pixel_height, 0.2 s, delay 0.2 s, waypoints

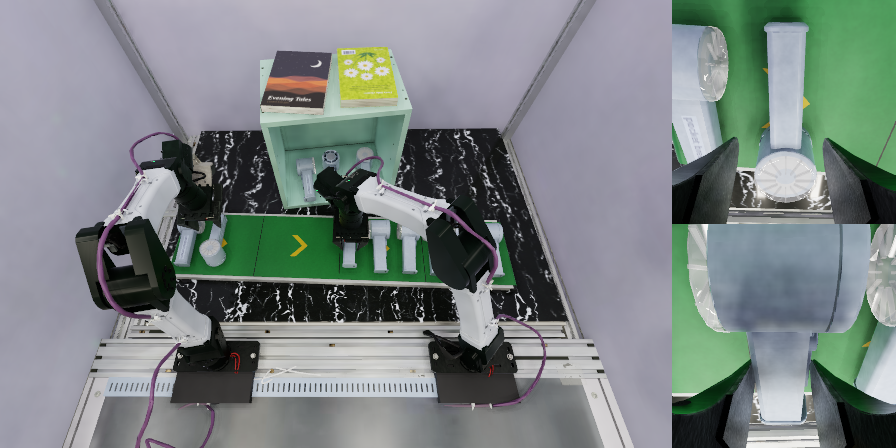R 28 785 396, 2 99 15, 100 -1 -4, 37. L -356 745 439, -1 97 26, 100 0 3, 58. Camera 853, -1 86 51, 100 1 0

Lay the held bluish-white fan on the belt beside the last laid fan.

R352249055500501499463 L214233062497500500501
